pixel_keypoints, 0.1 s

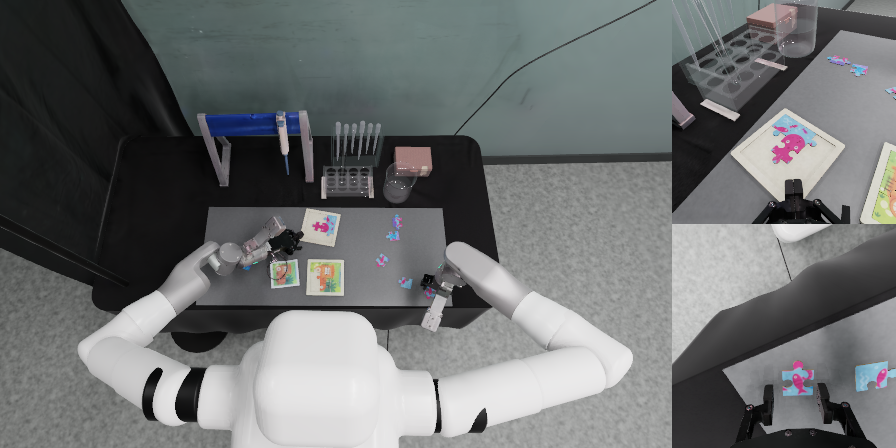R 284 189 1174, 0 38 93, -92 -37 15, 41. L -109 34 1214, 73 -28 63, 55 79 -29, 0. Camera 1186, 1 -38 -93

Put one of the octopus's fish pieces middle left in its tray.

R607581500608604500585591500 L430540512464525511460517511
